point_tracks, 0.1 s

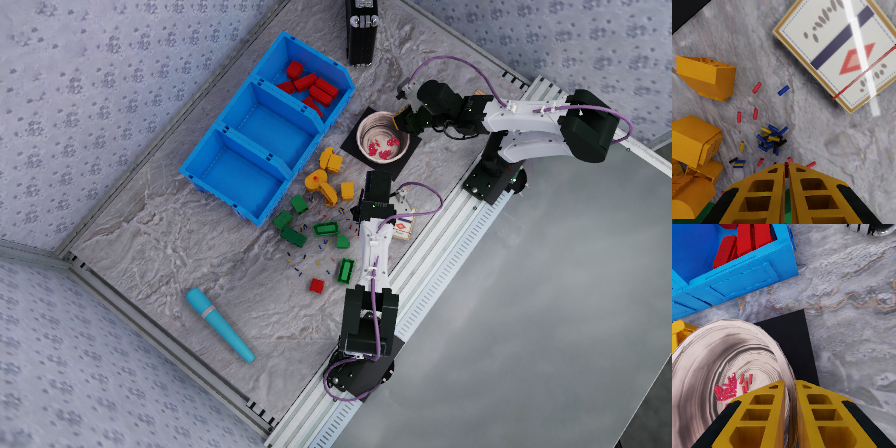R 162 -279 1305, -65 -12 75, 62 -64 44, 6. L 85 -9 1251, 1 3 100, 49 87 -3, 2. Camera 1290, 1 -20 -98
0: (434.1, 116.0, 1.215)
1: (394.8, 120.8, 1.299)
2: (400.5, 115.3, 1.311)
10: (372.8, 218.5, 1.131)
11: (372.0, 224.2, 1.250)
12: (367.7, 216.5, 1.251)

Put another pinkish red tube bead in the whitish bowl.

0: (434.2, 115.9, 1.215)
1: (395.3, 120.3, 1.300)
2: (400.0, 115.8, 1.310)
10: (373.1, 217.0, 1.117)
11: (372.6, 220.7, 1.237)
12: (368.6, 213.7, 1.237)
